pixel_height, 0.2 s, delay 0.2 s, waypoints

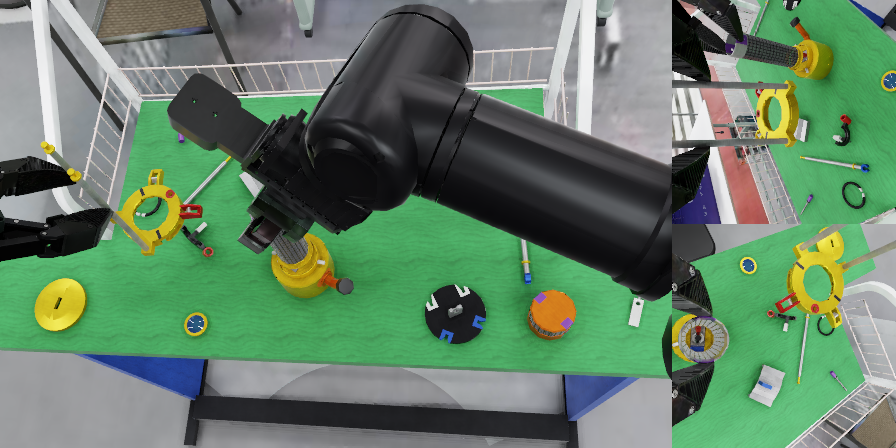R -186 651 304, -42 87 28, 53 -1 85, 43. L -350 566 300, 50 70 52, -72 0 70, 61. Camera 874, -15 91 39, 99 16 0

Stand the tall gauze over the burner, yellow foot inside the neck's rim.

R273217211499501499457 L098193308500500500459
